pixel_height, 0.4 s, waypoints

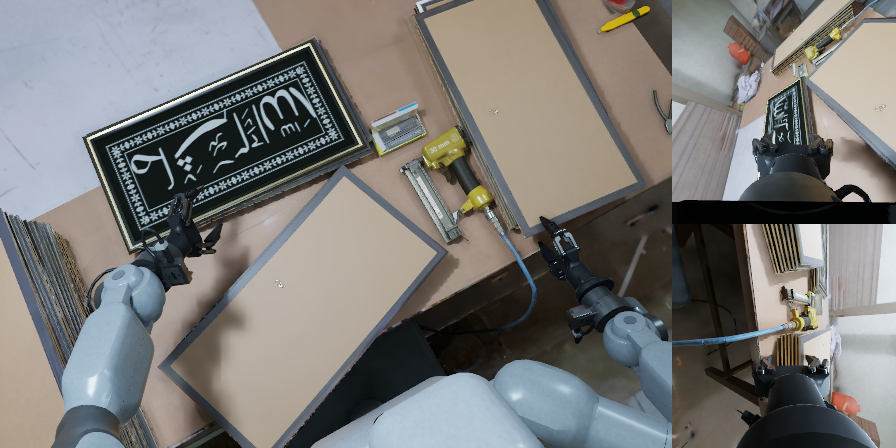R 453 1305 298, -32 53 79, -19 -85 49, 83. L -244 1163 316, 30 63 72, 32 64 -70, 89. Camera 1363, 0 97 23, 100 0 0

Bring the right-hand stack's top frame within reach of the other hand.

R552249045495502497497 L211207200500500500501
